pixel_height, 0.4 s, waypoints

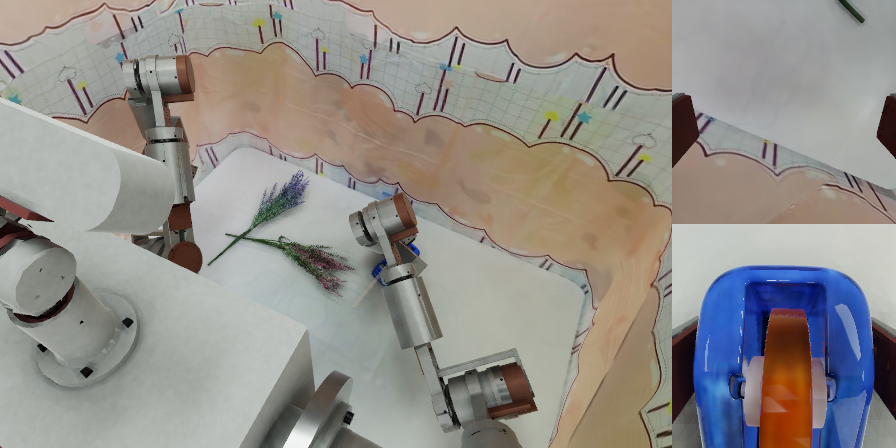R 166 902 579, 41 85 35, 65 0 -76, 66. L -348 763 654, -1 100 -2, -6 -2 -100, 84. Camera 920, 0 80 60, 100 0 0

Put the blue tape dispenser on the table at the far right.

R406255019490500512498 L180194157500454501500
